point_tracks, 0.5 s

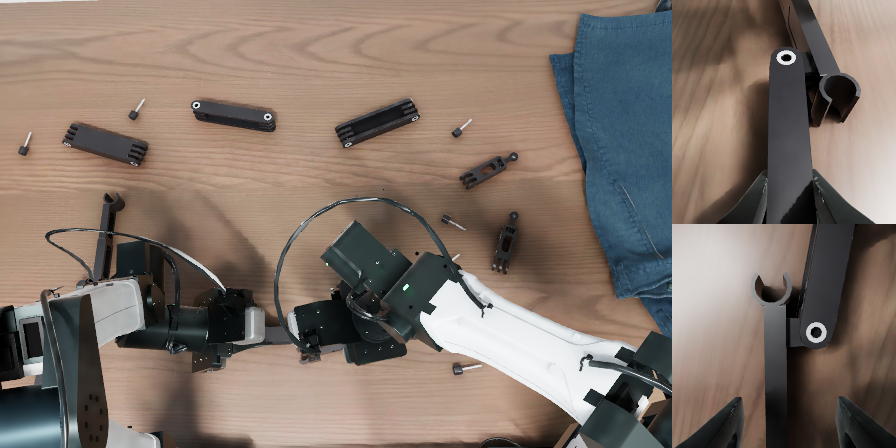R 14 143 846, -35 36 87, -23 -93 29, 43. L -100 152 884, 82 17 55, 4 94 -35, 19. Camera 907, -2 -34 -94
0: (385.0, 310.9, 0.742)
1: (352.6, 357.1, 0.837)
2: (341.4, 309.7, 0.855)
10: (179.0, 328.4, 0.819)
11: (262.6, 349.8, 0.878)
12: (262.6, 321.2, 0.891)

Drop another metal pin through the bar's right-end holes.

0: (384.6, 302.9, 0.718)
1: (355.2, 350.2, 0.815)
2: (355.9, 301.0, 0.838)
10: (179.0, 328.4, 0.819)
11: (262.4, 346.9, 0.879)
12: (262.4, 324.0, 0.890)
